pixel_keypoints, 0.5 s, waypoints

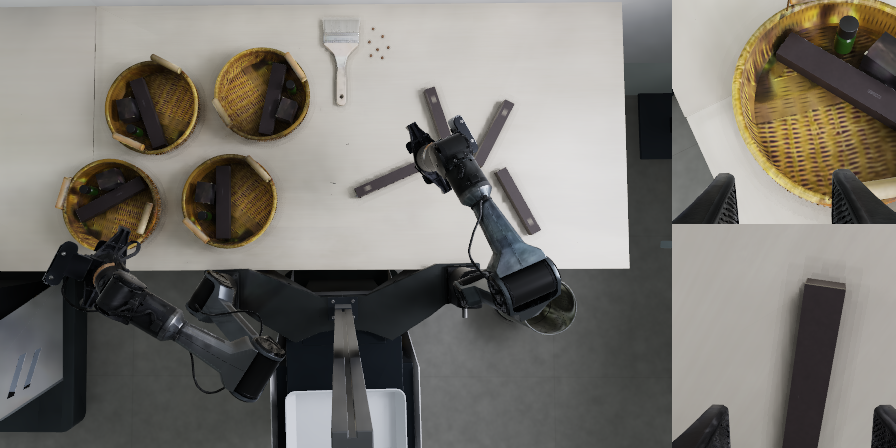R 195 -146 1000, -4 -9 99, 50 86 10, 52. L -478 63 883, -58 -25 77, 44 -90 5, 34. Camera 1146, -1 -4 -100

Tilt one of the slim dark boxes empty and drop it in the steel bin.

R593392516575385518586423511 L274576495267532495258560496
